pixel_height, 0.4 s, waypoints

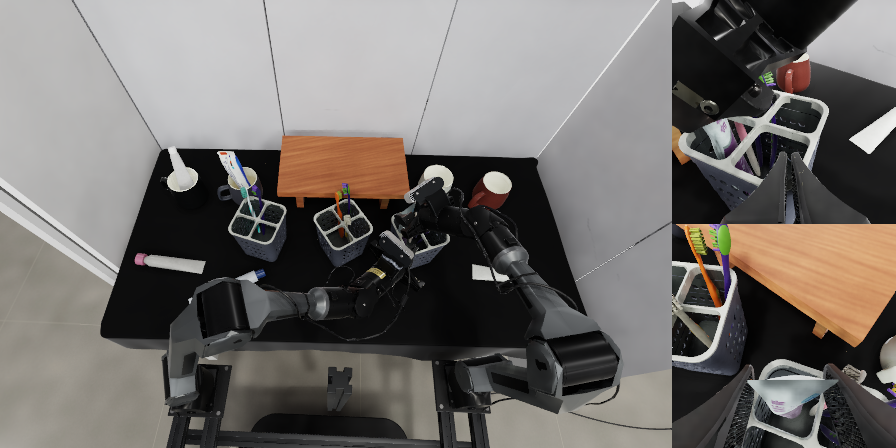R 182 707 441, -45 69 56, 78 0 63, 46. L 192 741 359, 68 31 67, 70 1 -71, 2. Camera 883, 2 87 50, 100 -2 0

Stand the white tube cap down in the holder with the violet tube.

R411214181501500501510 L412252136498500502501
